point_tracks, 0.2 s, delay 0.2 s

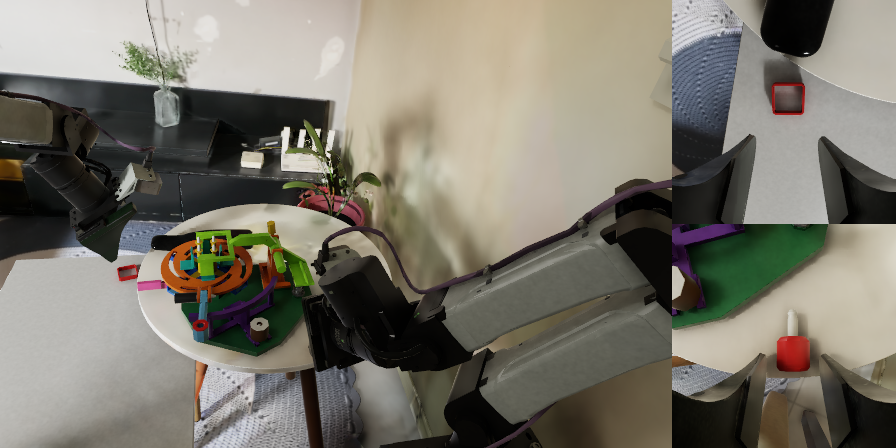R -14 177 710, -43 4 90, 88 -19 43, 43. L -400 37 843, 34 64 69, 44 54 -72, 51. Camera 560, 11 -83 -55
0: (365.7, 359.6, 0.602)
1: (307.6, 348.4, 0.697)
2: (344.7, 336.0, 0.724)
10: (61.7, 199.3, 0.760)
11: (113.6, 256.5, 0.817)
12: (109.6, 233.6, 0.868)

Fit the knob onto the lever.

0: (365.5, 359.6, 0.602)
1: (320.0, 344.7, 0.706)
2: (331.8, 340.6, 0.715)
10: (61.9, 199.3, 0.760)
11: (113.7, 256.6, 0.817)
12: (109.7, 233.5, 0.869)
